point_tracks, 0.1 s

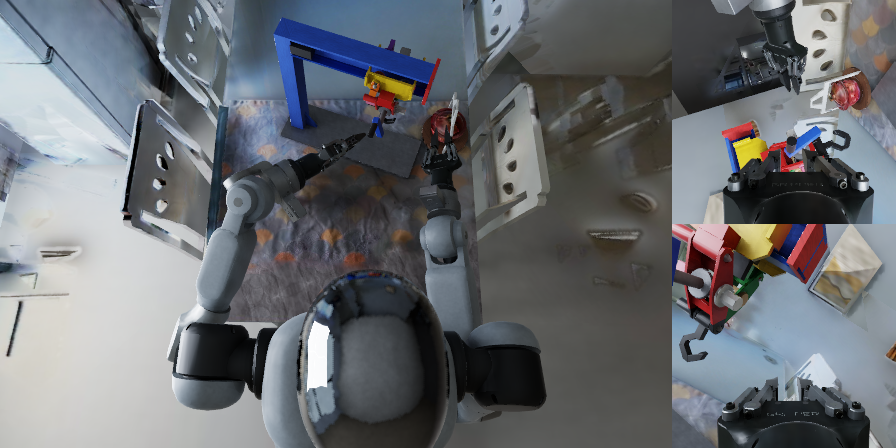R 262 -234 1110, 9 -90 42, 86 -14 -50, 22. L 54 -195 1019, 79 -49 37, -32 18 93, 26. Camera 1217, -1 -31 -95
0: (441.5, 171.1, 1.060)
1: (433.1, 132.0, 1.121)
2: (449.6, 127.9, 1.100)
10: (317.4, 161.7, 0.975)
11: (356.1, 142.1, 1.040)
12: (363.5, 135.0, 0.998)

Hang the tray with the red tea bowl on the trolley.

0: (443.9, 171.5, 1.080)
1: (436.5, 133.4, 1.142)
2: (452.9, 131.1, 1.126)
10: (317.5, 161.6, 0.975)
11: (356.1, 142.1, 1.041)
12: (363.5, 134.8, 0.998)
